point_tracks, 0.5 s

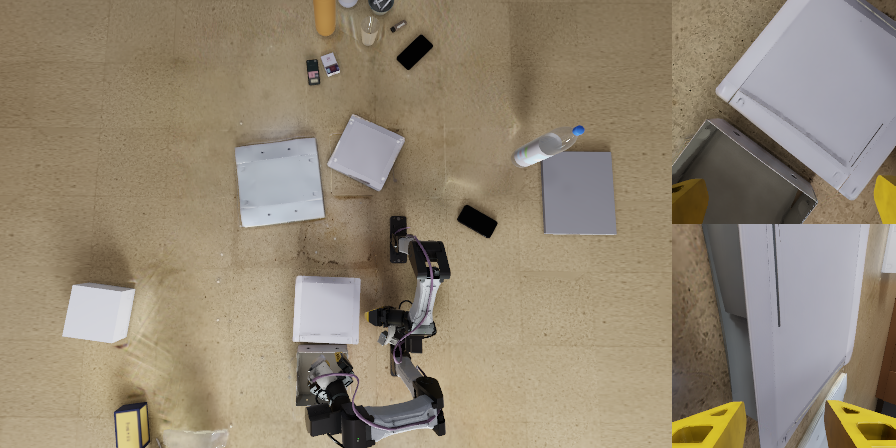R 128 339 1083, -83 5 55, -55 -8 -83, 35. L -30 447 914, -30 -32 90, 80 -60 5, 79. Camera 1237, 0 -8 -100
0: (400.4, 318.3, 1.016)
1: (373.2, 312.7, 1.105)
2: (366.5, 315.4, 1.060)
10: (338.1, 397.1, 0.807)
11: (338.9, 354.8, 0.917)
12: (314.1, 374.2, 0.912)

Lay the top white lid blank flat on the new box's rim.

0: (400.8, 316.1, 1.016)
1: (374.2, 309.9, 1.108)
2: (367.0, 312.7, 1.062)
10: (338.1, 397.1, 0.807)
11: (339.0, 354.7, 0.917)
12: (314.0, 374.3, 0.912)
